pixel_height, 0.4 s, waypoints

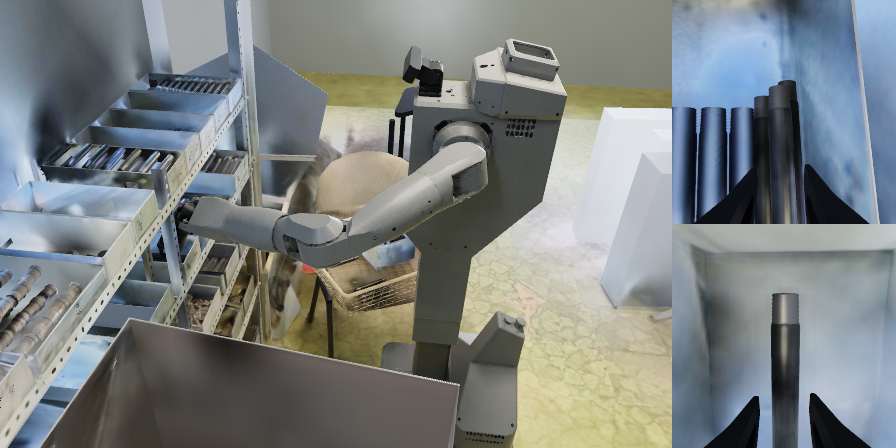R 232 1541 2045, -24 96 -13, -47 0 88, 31. L -503 1042 1393, -53 79 31, 16 -26 95, 29. Camera 1577, 0 56 83, 100 0 0

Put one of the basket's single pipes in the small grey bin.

R390251038500500501502 L168252513504499498501
